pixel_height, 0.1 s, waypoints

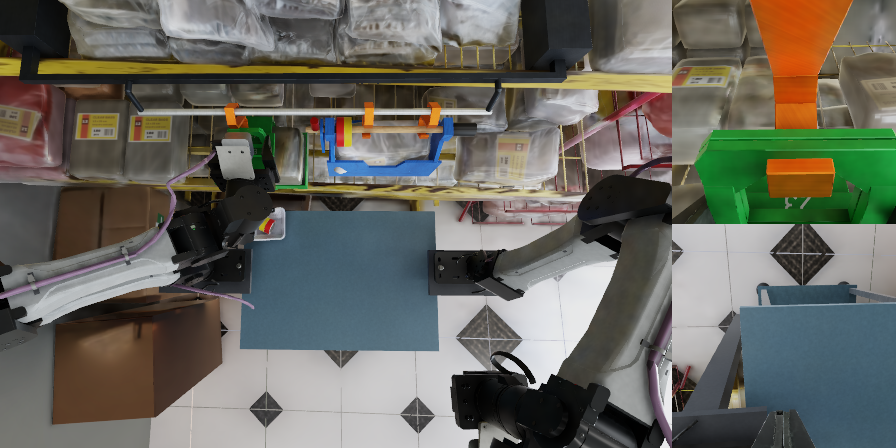R 195 561 -193, -10 98 -17, -100 -10 1, 0. L -173 600 231, 1 27 96, 100 0 -1, 64. Camera 775, -2 99 13, 100 2 0

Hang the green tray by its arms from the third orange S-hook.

R465390214501499500500 L249143172500500500524
